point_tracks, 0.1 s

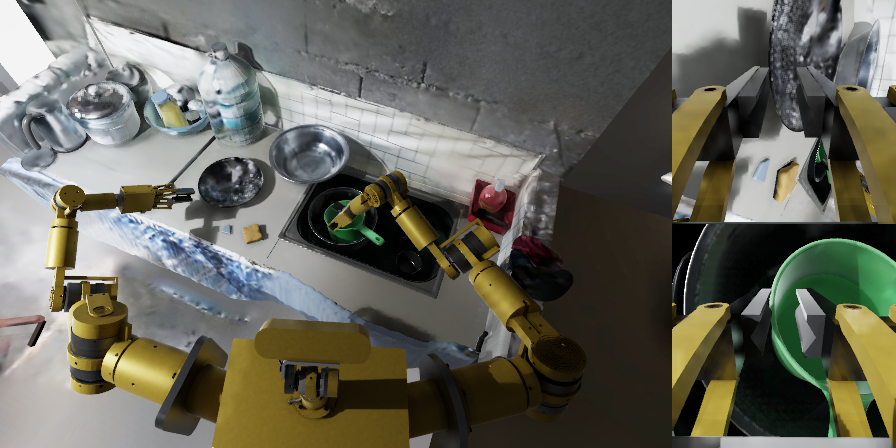R -7 -4 1387, -30 19 94, 64 -69 34, 19. L -522 -103 1363, 66 -13 74, 45 -72 -53, 21. Camera 1330, 1 -54 -84
0: (344.7, 215.7, 1.274)
1: (330.8, 226.5, 1.380)
2: (337.6, 219.1, 1.393)
10: (154.7, 197.6, 1.275)
11: (190.3, 190.6, 1.353)
12: (187.5, 199.4, 1.374)

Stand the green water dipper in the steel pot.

0: (346.3, 214.3, 1.262)
1: (331.9, 225.6, 1.367)
2: (339.1, 217.9, 1.381)
10: (154.6, 197.5, 1.275)
11: (190.3, 190.4, 1.352)
12: (187.4, 199.5, 1.374)
